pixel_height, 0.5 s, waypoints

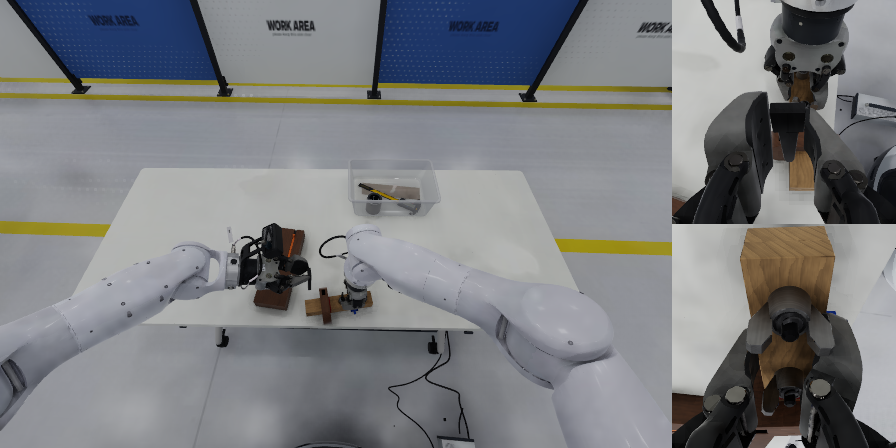R 38 761 263, -8 100 -3, 14 -2 -99, 37. L -74 614 276, 93 35 13, 17 -8 -98, 19. Camera 808, -1 83 56, 100 1 0

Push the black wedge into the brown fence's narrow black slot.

R352300048500500500463 L313272202505501493481
